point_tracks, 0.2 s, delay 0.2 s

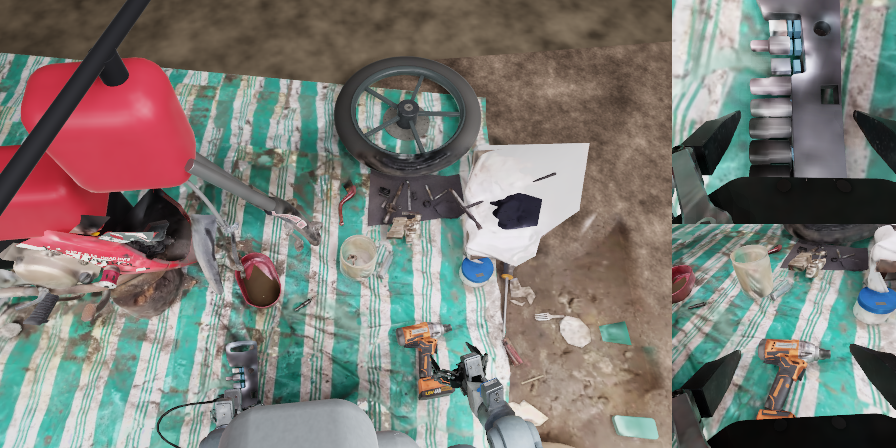R 292 326 1245, -25 -41 87, 95 -29 14, 101. L -271 512 1368, -5 0 100, 99 -10 5, 101. Camera 1485, -2 -44 -90
0: (471.1, 381.3, 1.140)
1: (426.5, 356.6, 1.236)
2: (469.1, 341.5, 1.253)
10: (234.8, 419.5, 1.248)
11: (262.6, 399.8, 1.372)
12: (220.1, 405.1, 1.365)

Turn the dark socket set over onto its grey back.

10: (236.2, 420.3, 1.258)
11: (263.7, 400.8, 1.382)
12: (221.5, 406.0, 1.375)
